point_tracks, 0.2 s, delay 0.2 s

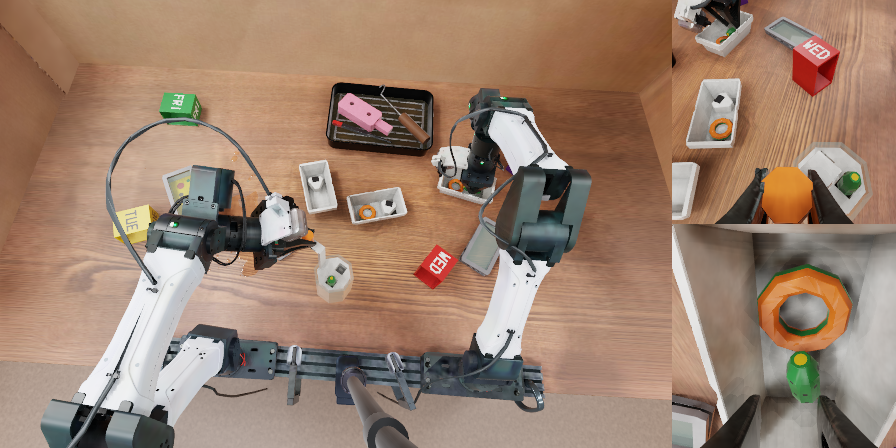R 327 -94 912, 15 45 88, 31 -87 39, 27. L -52 25 674, 85 7 53, 15 92 -36, 20. Camera 858, 1 -37 -93
0: (483.2, 153.6, 0.806)
1: (472.2, 192.8, 0.903)
2: (475.5, 176.2, 0.921)
10: (239.7, 234.6, 0.611)
11: (308.0, 249.1, 0.667)
12: (305.2, 227.9, 0.681)

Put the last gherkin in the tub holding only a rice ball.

0: (478.6, 165.1, 0.732)
1: (463.7, 195.7, 0.843)
2: (469.8, 176.2, 0.851)
10: (239.7, 234.6, 0.611)
11: (307.3, 243.7, 0.670)
12: (305.9, 233.1, 0.678)
